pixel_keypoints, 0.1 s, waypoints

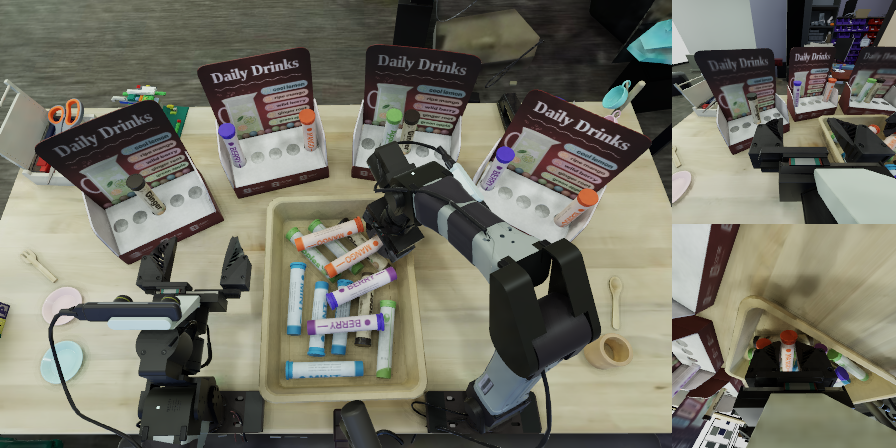R 84 40 858, -14 34 93, 52 82 -22, 27. L -235 33 724, 0 -89 46, 100 -1 0, 93. Camera 844, -2 -43 -90

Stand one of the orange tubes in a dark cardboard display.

R556498495536518494545536498 L355629500
